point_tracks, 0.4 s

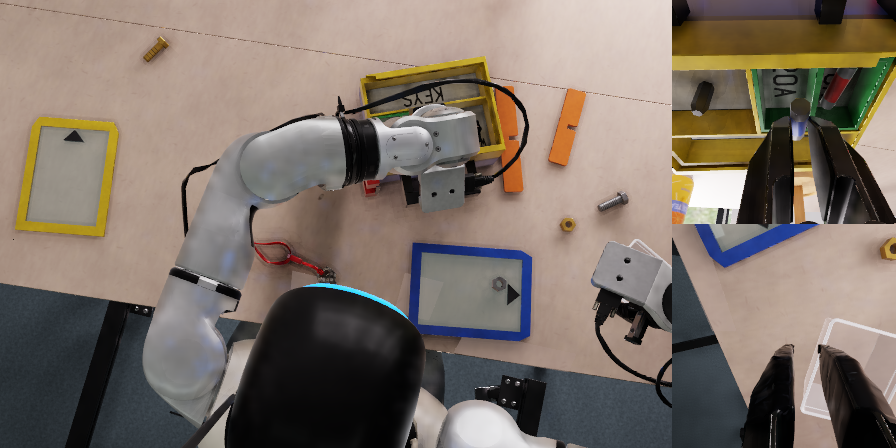R 328 88 819, -24 7 97, 45 -87 18, 15. L 99 -113 867, -8 -14 99, -98 17 -5, 9. Camera 920, 0 -18 -98
0: (694.9, 304.2, 0.703)
1: (613.4, 313.6, 0.816)
2: (624.9, 286.9, 0.822)
10: (438.6, 133.5, 0.748)
11: (405.4, 133.9, 0.866)
12: (428.6, 130.2, 0.867)

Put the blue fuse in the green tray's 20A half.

0: (694.8, 304.1, 0.703)
1: (613.3, 313.7, 0.816)
2: (624.8, 286.7, 0.822)
10: (442.0, 132.8, 0.755)
11: (412.1, 132.9, 0.873)
12: (427.9, 130.2, 0.874)
